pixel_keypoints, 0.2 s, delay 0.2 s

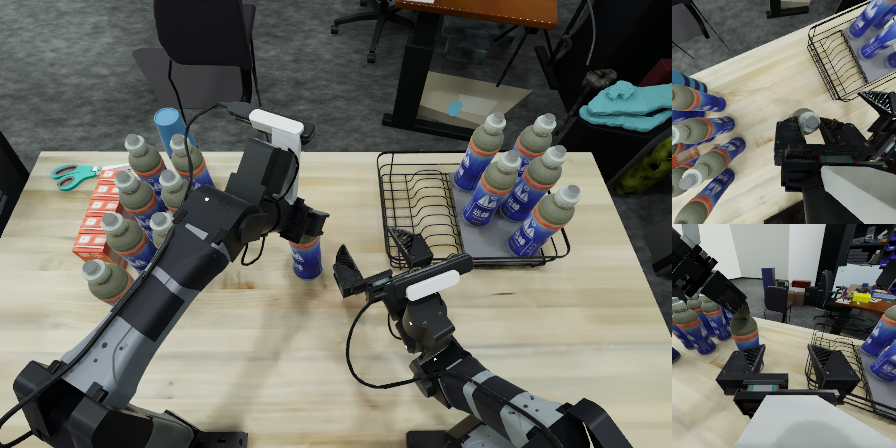R 63 31 745, -37 -77 52, 93 -32 18, 91. L -61 -22 720, 29 -5 96, 90 36 -26, 38. Camera 848, 1 -50 -86

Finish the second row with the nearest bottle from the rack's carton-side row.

R575606517535522533595518511 L391512431427494453416490436
